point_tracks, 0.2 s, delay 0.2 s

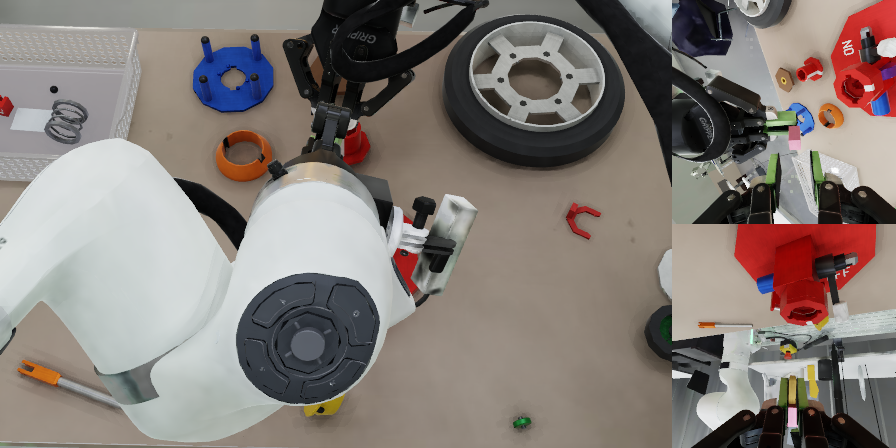R -6 -87 773, -24 92 31, 94 30 -17, 6. L -16 -56 699, 0 -32 95, -23 92 31, 26. Camera 861, -1 -47 -88
0: (360.5, 16.1, 0.736)
1: (317.8, 132.9, 0.775)
2: (342.5, 140.4, 0.771)
10: (314.6, 201.6, 0.586)
11: (312.3, 186.3, 0.707)
12: (323.9, 137.8, 0.692)

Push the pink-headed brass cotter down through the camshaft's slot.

0: (360.5, 16.0, 0.736)
1: (320.7, 133.8, 0.775)
2: (339.5, 139.5, 0.771)
10: (316.2, 198.7, 0.594)
11: (313.5, 184.2, 0.715)
12: (325.2, 135.4, 0.700)
